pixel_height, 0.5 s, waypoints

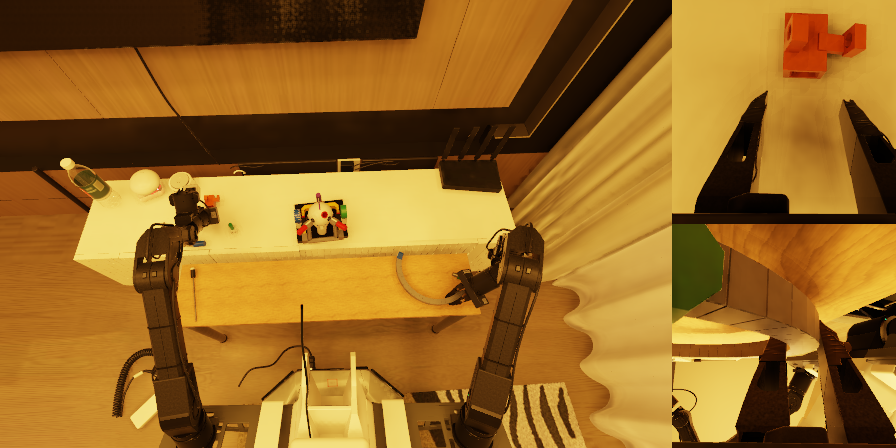R 332 955 236, -60 77 -23, 35 0 -94, 17. L -426 944 523, -10 71 69, 99 0 15, 42. Camera 982, 0 89 45, 100 0 0

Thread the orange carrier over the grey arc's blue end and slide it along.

R460293094525484498483 L207210044503500500500
